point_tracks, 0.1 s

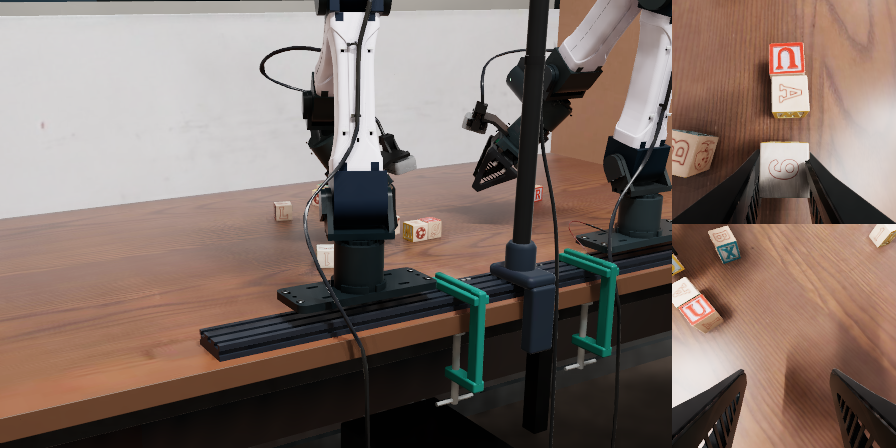R 254 -80 1569, -64 67 37, 18 -34 92, 61. L 82 -6 1462, 53 68 50, 50 23 -84, 29. Camera 408, 0 -97 -26
0: (529.5, 130.3, 1.524)
1: (479.6, 185.7, 1.531)
2: (481.1, 172.2, 1.606)
10: (347.9, 168.3, 1.402)
11: (394.6, 224.0, 1.441)
12: (378.2, 217.2, 1.483)

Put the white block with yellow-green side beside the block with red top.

0: (529.5, 130.3, 1.524)
1: (479.6, 185.7, 1.531)
2: (481.1, 172.1, 1.607)
10: (349.5, 167.0, 1.406)
11: (395.3, 222.2, 1.447)
12: (380.6, 216.4, 1.484)
